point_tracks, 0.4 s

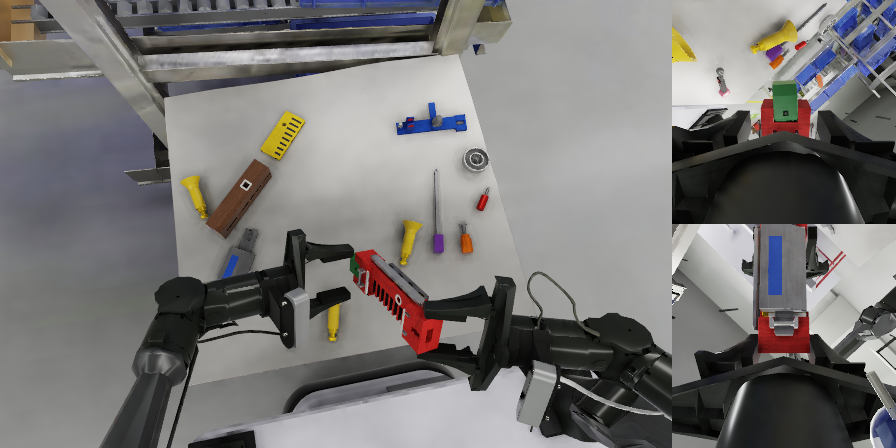R 114 129 519, -100 -8 4, -6 90 44, 50. L 9 72 626, 90 -15 41, 5 -90 -44, 61. Camera 750, 1 -27 -96
0: (531.6, 340.3, 0.514)
1: (435.2, 307.4, 0.504)
2: (426.4, 353.0, 0.535)
10: (262.0, 291.6, 0.577)
11: (343.6, 249.3, 0.608)
12: (340.7, 296.7, 0.644)

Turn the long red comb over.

0: (531.6, 340.4, 0.514)
1: (432.5, 321.8, 0.513)
2: (429.0, 339.8, 0.526)
10: (277.4, 283.6, 0.585)
11: (357.0, 241.6, 0.615)
12: (353.3, 288.5, 0.653)
